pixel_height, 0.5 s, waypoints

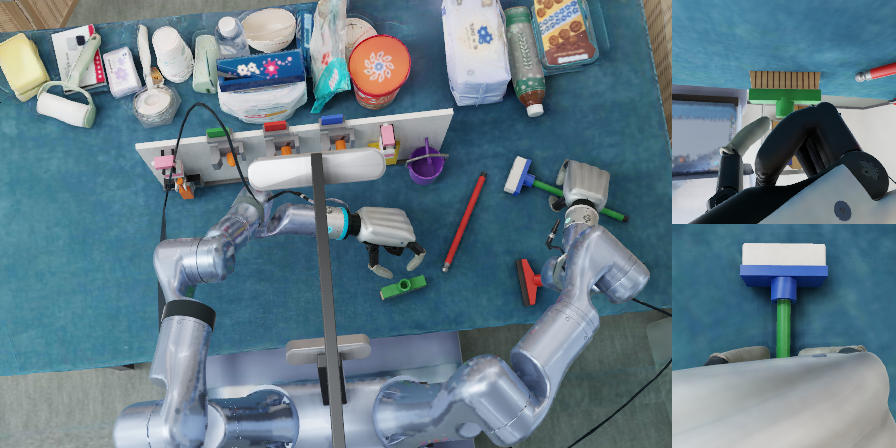R 432 1579 441, -38 91 16, 37 0 93, 25, tips -9 93 117, -23 121 144, -32 79 99, -43 85 79, -59 88 69. L 117 1528 272, 30 50 -81, 94 0 34, 29, tips 14 93 120, 34 125 143, 27 81 76, 46 85 70, 60 86 57. Camera 1591, 0 97 23, 100 0 0

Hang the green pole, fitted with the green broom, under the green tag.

R556191010499501500475t501503494i500493498 L399271063500500500506t500501499i500500500l500500500
